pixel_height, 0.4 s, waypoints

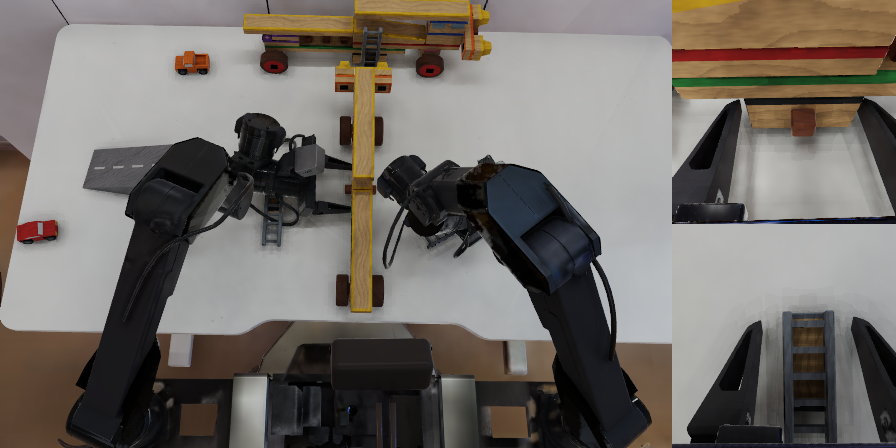R 246 923 339, 59 73 33, 49 0 -87, 57. L 25 925 377, 95 31 -1, -1 0 -100, 73. Camera 954, 0 95 32, 100 0 0

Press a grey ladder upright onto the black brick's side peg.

R478212017500501500499 L355188028500500500501
